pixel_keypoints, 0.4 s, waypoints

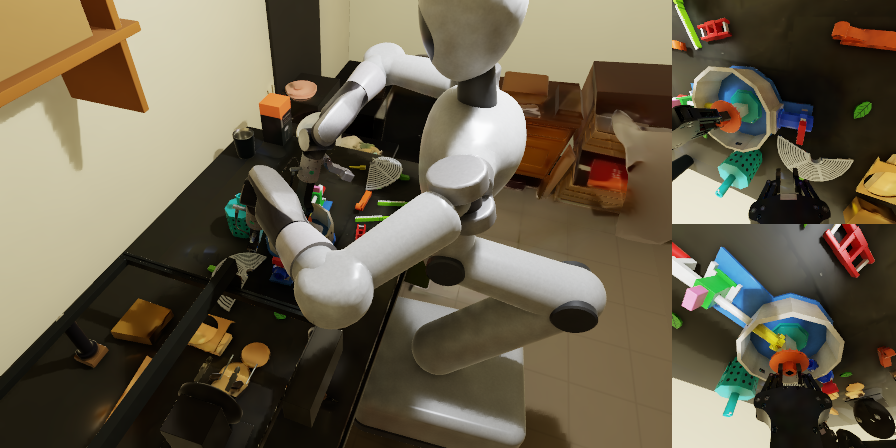R -108 -21 1288, -22 79 58, 50 60 -63, 24. L -216 52 1182, -20 45 87, -19 85 -49, 22. Camera 976, 0 -72 -69

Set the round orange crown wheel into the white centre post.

R471441504462489499466495510 L422499500418541498422517502
